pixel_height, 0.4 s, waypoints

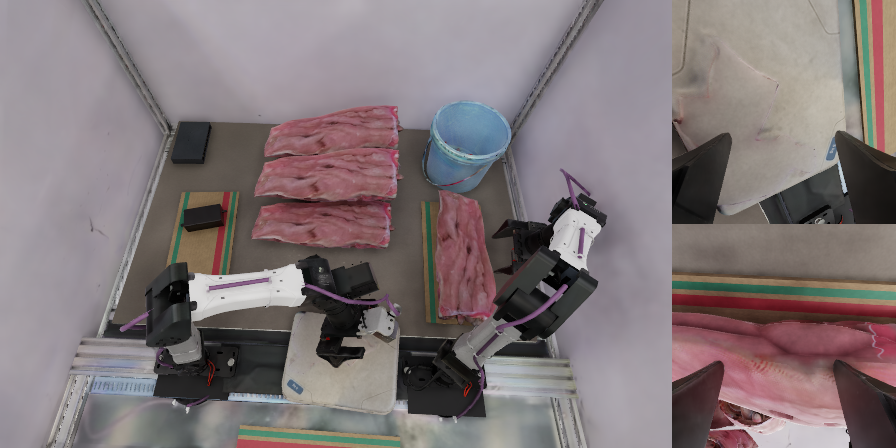R 420 869 371, -15 98 11, -10 10 -99, 91. L 15 850 143, 36 81 -46, -29 -37 -88, 87. Camera 968, 0 88 47, 100 0 0

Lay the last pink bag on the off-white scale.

R500256095497501499501 L375392090542565501504
